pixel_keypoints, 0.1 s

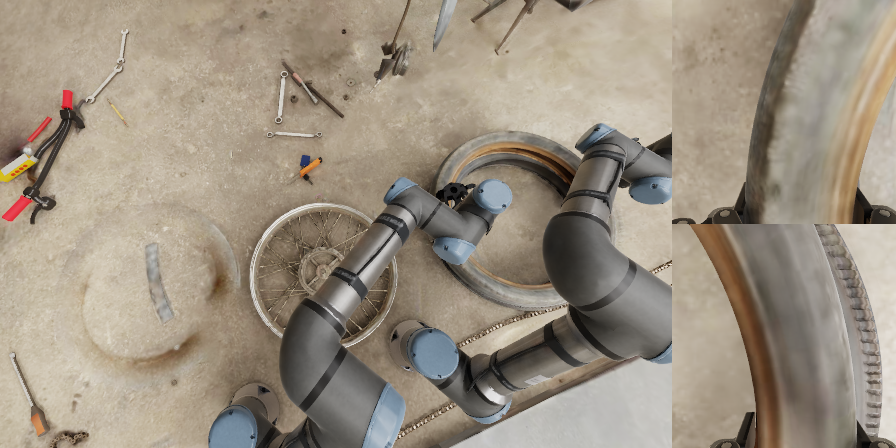R 803 -104 993, 0 27 96, 96 -28 8, 61. L 331 33 949, 0 30 95, 96 -28 9, 65. Camera 1051, 0 -29 -96

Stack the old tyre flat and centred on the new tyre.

R790428505751454506761449503 L629498508622513505608519509
